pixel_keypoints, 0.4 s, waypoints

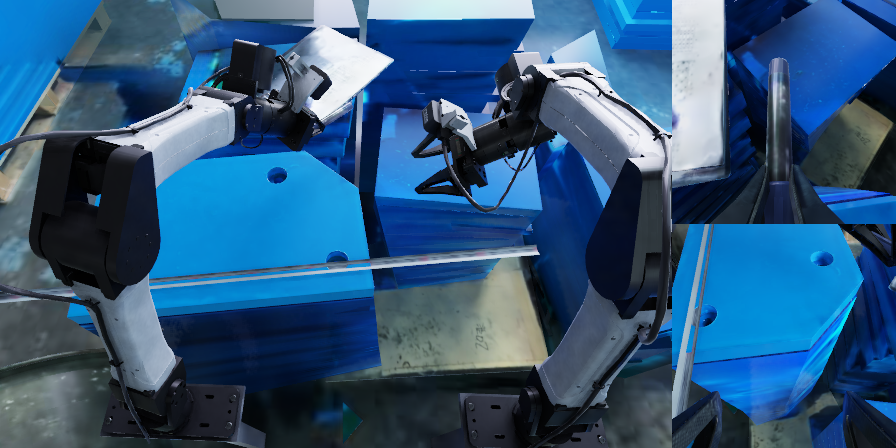R 138 -87 685, -80 30 52, 1 -86 51, 70. L -37 -182 786, 58 -9 81, 68 60 -42, 13. Camera 888, -2 -50 -87

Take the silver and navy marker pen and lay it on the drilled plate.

R659375500588456498583387502 L431360418496400393494386390
